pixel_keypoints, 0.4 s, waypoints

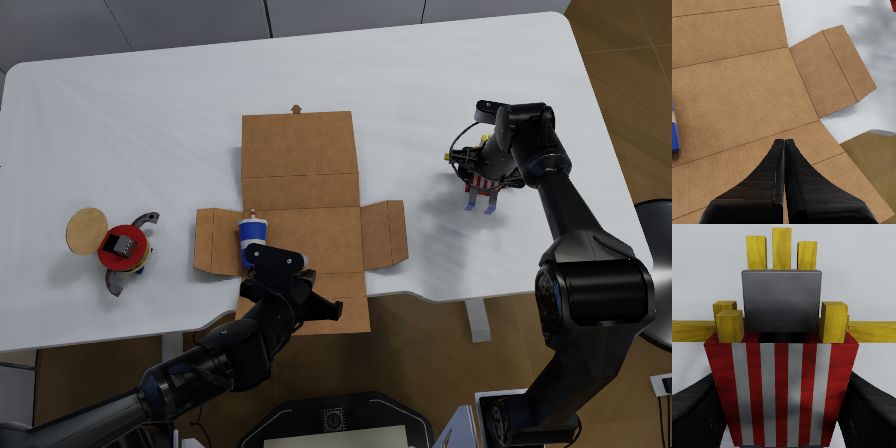R 262 -82 878, 5 22 97, 98 19 -9, 60. L -41 82 748, 30 -28 91, 95 19 -25, 0. Camera 854, -1 -36 -93

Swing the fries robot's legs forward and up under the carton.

R646422459620430465644435470 L466642443521593432510584438
